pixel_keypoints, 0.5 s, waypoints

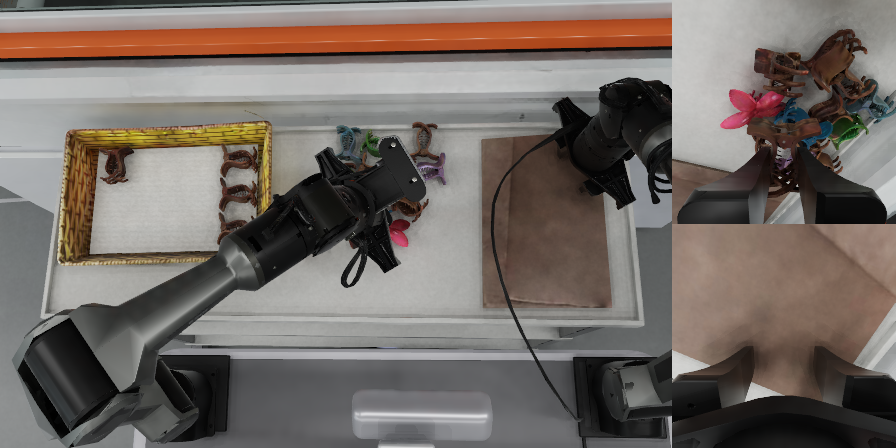R 346 -80 928, 7 21 97, -46 -86 22, 51. L 46 -21 840, 29 -6 96, -50 -86 10, 19. Camera 846, -9 -25 -96

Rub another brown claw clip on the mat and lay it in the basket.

R768382498755456497728399498 L383447508407438510411459515
